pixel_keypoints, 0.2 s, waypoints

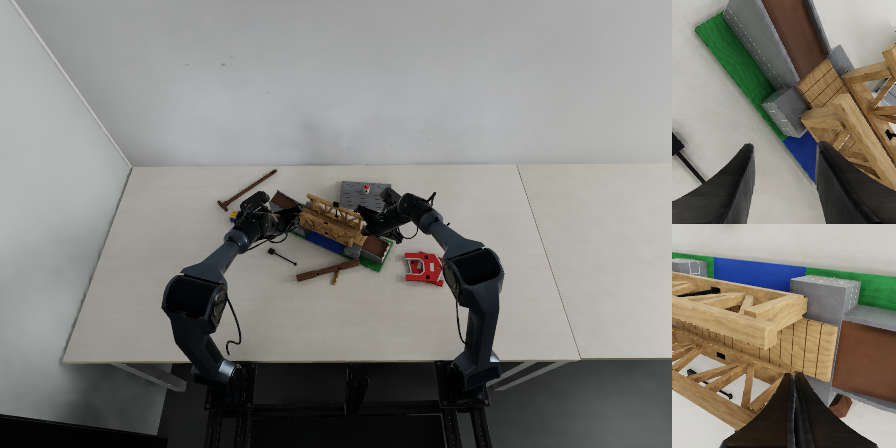R 88 20 1121, -47 27 84, 78 57 25, 0. L -153 1 1107, 18 1 98, 84 -53 -15, 35. Camera 1070, -1 -53 -85

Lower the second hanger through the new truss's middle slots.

R554492497528506497533512497 L428492524446501524435517513
